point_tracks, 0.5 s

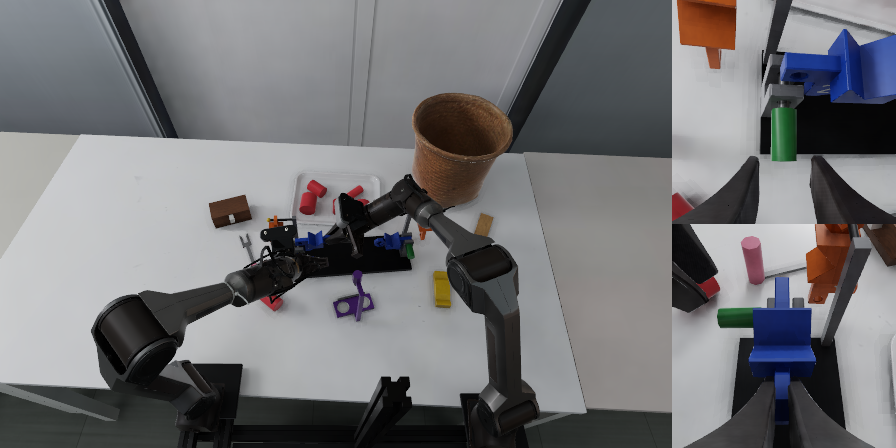R -13 34 972, -75 43 49, -10 -82 57, 8. L -93 94 934, 8 1 100, 99 -14 -7, 31. Camera 937, 2 -56 -83
0: (369.7, 216.3, 0.913)
1: (331.3, 242.5, 0.964)
2: (330.3, 233.0, 0.980)
10: (286.4, 269.4, 0.814)
11: (307.2, 262.4, 0.932)
12: (286.0, 265.4, 0.935)

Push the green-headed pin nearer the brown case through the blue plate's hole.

0: (369.7, 216.3, 0.913)
1: (331.2, 241.2, 0.966)
2: (330.4, 234.3, 0.978)
10: (286.5, 270.5, 0.821)
11: (307.0, 264.2, 0.939)
12: (286.1, 267.4, 0.942)
